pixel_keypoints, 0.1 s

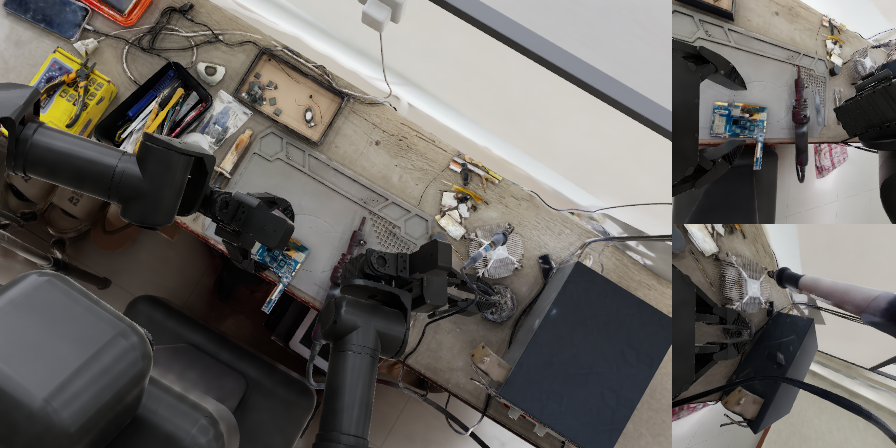R 255 128 1297, 89 22 39, -4 91 -42, 15. L -101 34 1338, 42 33 85, -45 88 -11, 84. Camera 1363, 0 -14 -99

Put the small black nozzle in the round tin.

R595595503654603501655627503 L409499501428574501460494501
